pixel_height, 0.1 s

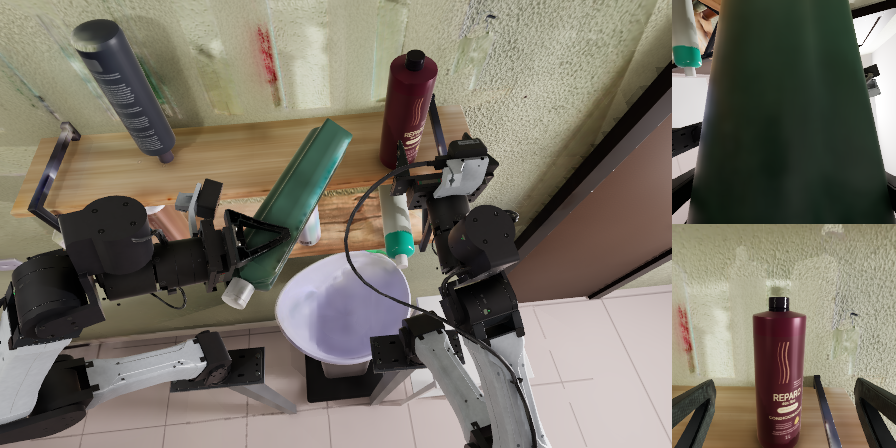R 141 418 383, -11 -19 98, 99 -3 11, 98. L -95 436 222, 88 32 34, 36 -93 -8, 87. Camera 884, -2 86 51, 100 2 0

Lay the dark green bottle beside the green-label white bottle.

R423144435483503503500 L294273364498500530460
